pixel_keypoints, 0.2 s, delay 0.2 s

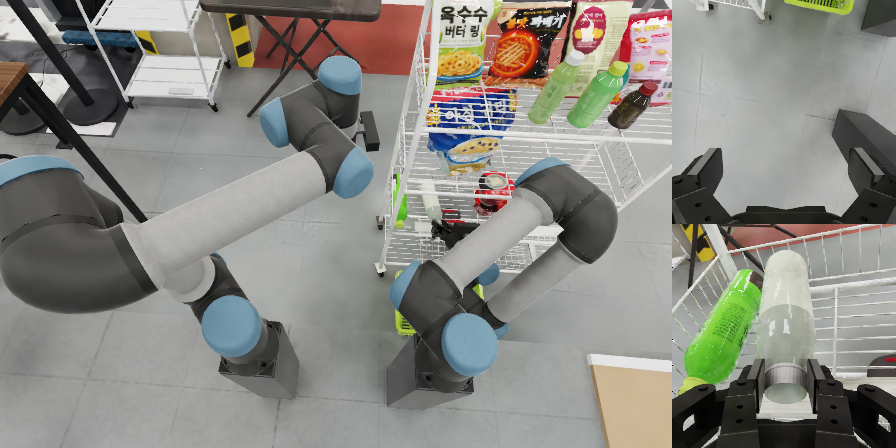R 366 0 1289, -23 -49 84, 96 4 28, 29. L 2 -116 884, -2 50 86, 13 86 -50, 85. Camera 701, 0 -51 -86

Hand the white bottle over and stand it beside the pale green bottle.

R630530469608505478614505470 L516387528514464522512410526
